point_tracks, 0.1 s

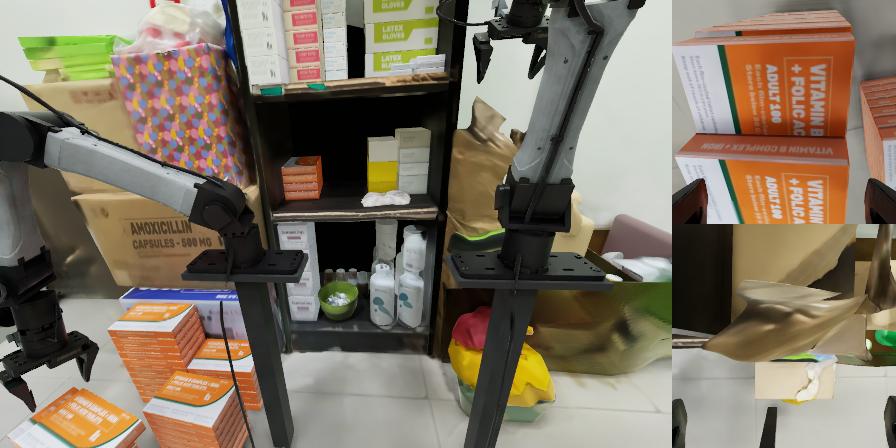R 349 -310 567, 10 64 76, 99 -2 -11, 98. L -532 317 530, 4 98 20, 47 -19 86, 75. Camera 788, -6 -92 -39
0: (531.3, -0.1, 0.476)
1: (475.4, 75.7, 0.574)
2: (536.5, 71.1, 0.561)
10: (43.4, 332.8, 0.506)
11: (89.8, 372.8, 0.571)
12: (23.2, 408.1, 0.489)

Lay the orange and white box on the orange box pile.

10: (82.7, 312.7, 0.545)
11: (98.3, 368.0, 0.576)
12: (33.0, 383.9, 0.494)
